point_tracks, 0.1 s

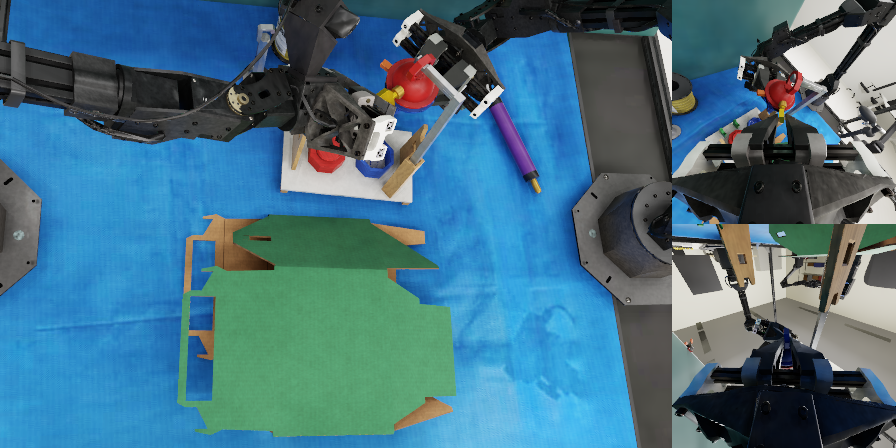R 93 -158 818, -65 61 -46, 71 70 -7, 6. L 50 -130 746, 72 -15 67, 64 51 -57, 6. Camera 892, 21 -29 -93
0: (466.6, 47.6, 0.874)
1: (404.3, 87.7, 0.819)
2: (419.9, 102.6, 0.817)
10: (299.3, 111.3, 0.665)
11: (389.1, 112.4, 0.739)
12: (373.1, 102.8, 0.754)

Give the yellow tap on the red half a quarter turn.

0: (466.2, 48.6, 0.876)
1: (405.4, 90.8, 0.823)
2: (417.1, 102.0, 0.821)
10: (293.5, 107.7, 0.672)
11: (384.9, 109.8, 0.742)
12: (373.2, 103.4, 0.755)
